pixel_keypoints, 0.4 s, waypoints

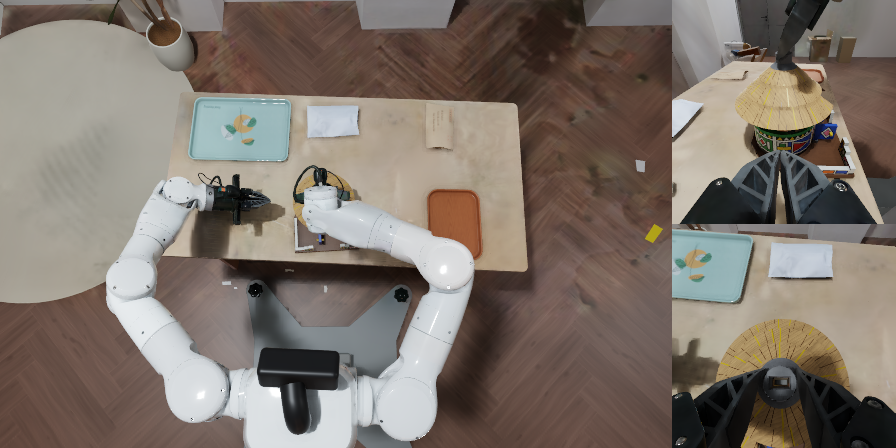R -38 -89 1261, -2 -25 97, 100 -6 1, 28. L -208 -68 1309, 91 5 41, 6 96 -26, 0. Camera 1398, -1 -26 -97

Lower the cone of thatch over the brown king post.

R486467502480456502494454502 L390461500431471500430461500
